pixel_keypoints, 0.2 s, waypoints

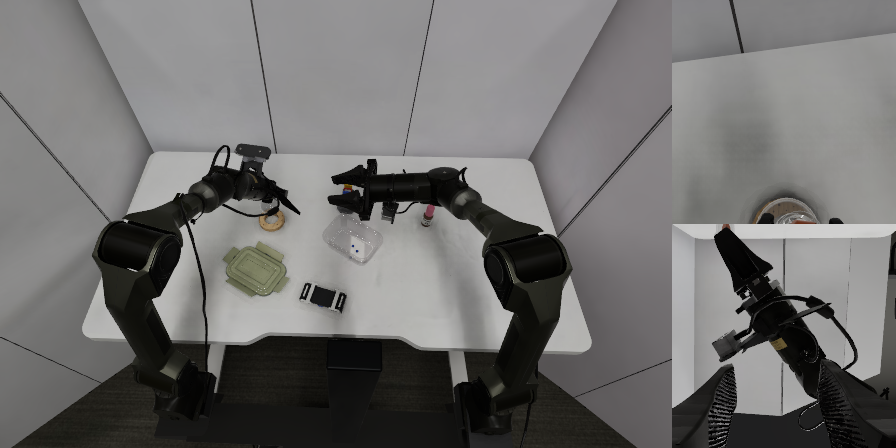R 0 -72 838, -95 0 31, -16 85 -51, 43. L -170 -87 991, 18 -3 98, 96 22 -17, 25. Camera 910, 0 -56 -83

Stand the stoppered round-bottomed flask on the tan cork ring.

R556447500503430502498470498 L414450513438457513426454511
